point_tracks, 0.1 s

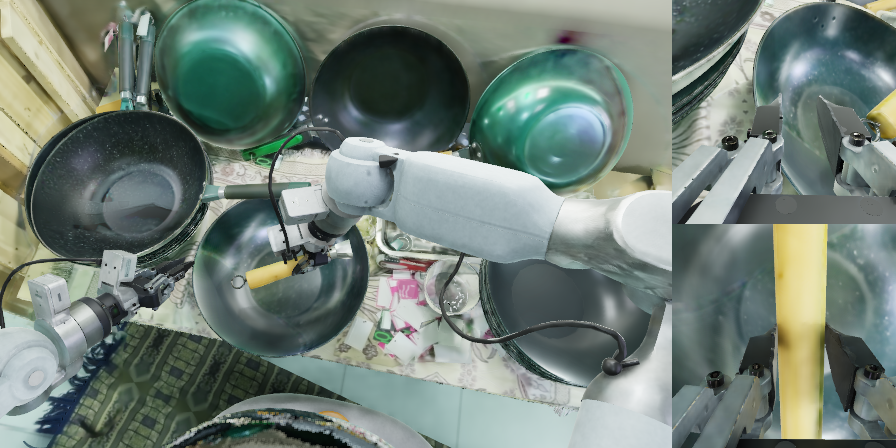R -80 76 861, -39 48 79, -32 -87 37, 28. L -266 68 827, 49 -37 79, 87 20 -45, 22. Camera 939, 0 -39 -92
0: (315.2, 235.5, 0.766)
1: (296.0, 277.5, 0.852)
2: (288.5, 253.7, 0.870)
10: (127.7, 296.6, 0.733)
11: (193.7, 265.6, 0.818)
12: (176.5, 260.0, 0.837)

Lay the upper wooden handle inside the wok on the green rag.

0: (298.1, 244.8, 0.806)
1: (280.4, 280.0, 0.895)
2: (275.9, 265.7, 0.906)
10: (127.6, 296.7, 0.733)
11: (193.6, 265.6, 0.818)
12: (176.4, 260.1, 0.837)
